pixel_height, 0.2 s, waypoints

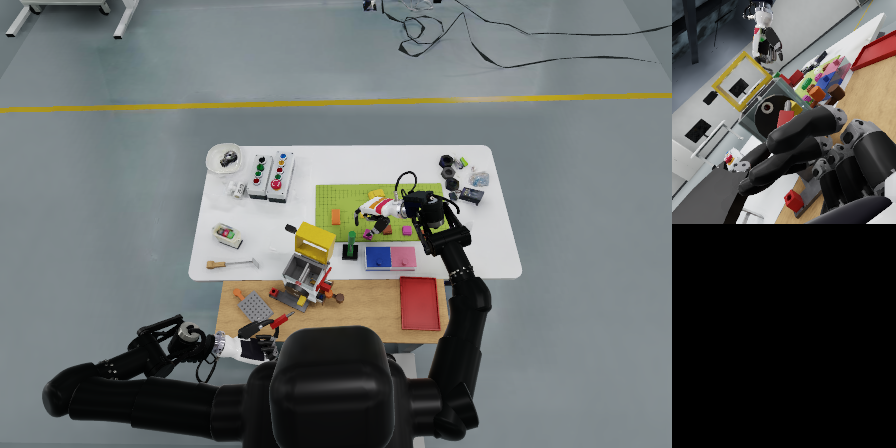R 87 989 479, -57 65 -50, -67 -1 74, 39, tips -71 107 181, -80 174 201, -69 120 145, -87 120 134, -108 124 126. L -172 1027 195, 61 9 79, 53 70 -48, 15, tips -1 145 169, 5 186 182, 17 143 132, 32 153 122, 53 161 116. Camera 1193, 0 89 45, 100 0 0

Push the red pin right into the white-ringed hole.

R363229203500500500499t500499500i500500500 L280325171479486485489t500500500
